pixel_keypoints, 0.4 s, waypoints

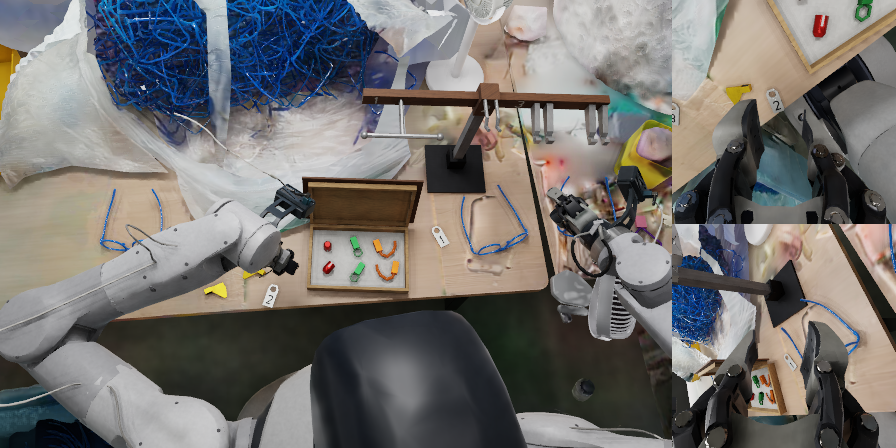R 416 -47 1046, -27 -55 79, 60 55 58, 40. L -100 69 1042, 17 21 96, 82 50 -26, 35. Camera 1144, 0 -34 -94

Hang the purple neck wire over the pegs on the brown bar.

R815499527759470551779487533 L422579544444611540415597532
